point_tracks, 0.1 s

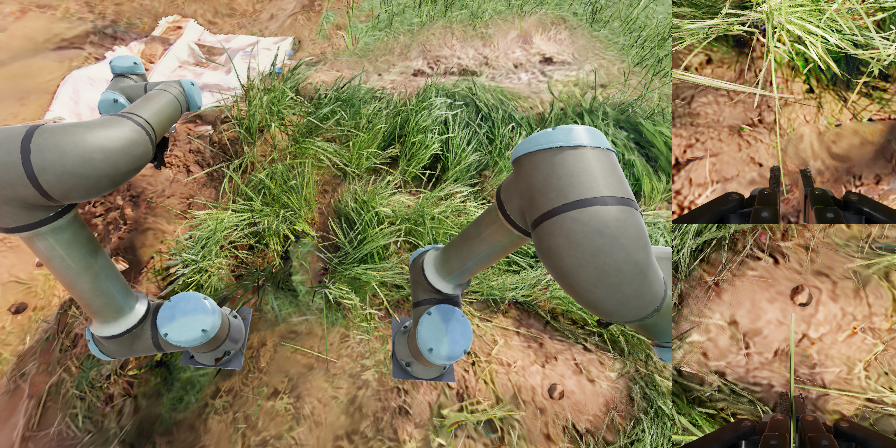R 699 259 877, -8 64 76, -99 -14 2, 5. L -564 -191 1068, -12 67 73, -28 68 -68, 16. Camera 1142, 1 -48 -88
0: (637.8, 301.3, 0.785)
1: (607.4, 323.5, 0.877)
2: (598.0, 322.1, 0.877)
10: (148.4, 131.3, 0.980)
11: (155.6, 167.5, 1.056)
12: (162.8, 161.1, 1.080)

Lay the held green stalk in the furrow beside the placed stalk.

0: (635.0, 278.8, 0.755)
1: (599.0, 302.9, 0.848)
2: (591.4, 301.6, 0.847)
10: (146.5, 117.9, 0.940)
11: (155.9, 157.2, 1.013)
12: (165.0, 151.3, 1.037)
